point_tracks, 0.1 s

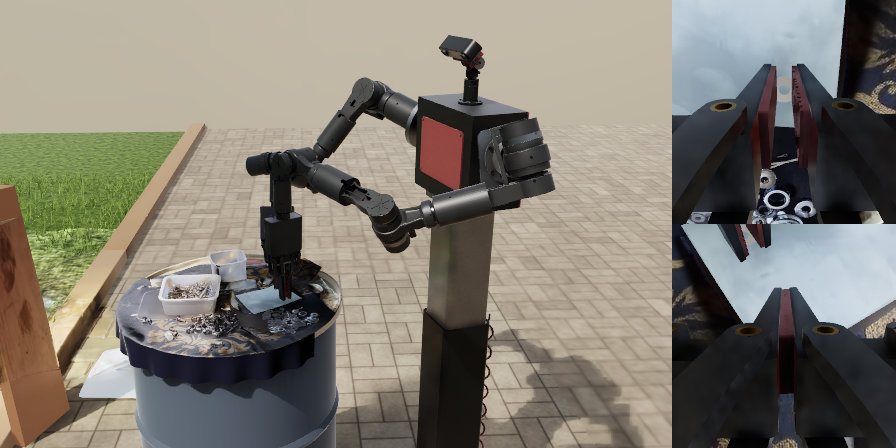R -164 165 1920, 1 97 -26, -100 1 -2, 0. L -137 186 1867, 0 94 35, 83 -20 52, 9. Camera 838, 0 -94 -34
0: (277.2, 241.4, 1.951)
1: (280.4, 283.5, 1.920)
2: (273.1, 283.6, 1.920)
10: (284.0, 252.1, 1.825)
11: (289.9, 291.9, 1.875)
12: (280.4, 294.6, 1.859)

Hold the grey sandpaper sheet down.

0: (277.0, 241.9, 1.951)
1: (280.5, 284.2, 1.923)
2: (273.2, 284.3, 1.922)
10: (284.0, 253.2, 1.825)
11: (289.3, 293.1, 1.875)
12: (281.0, 295.4, 1.861)
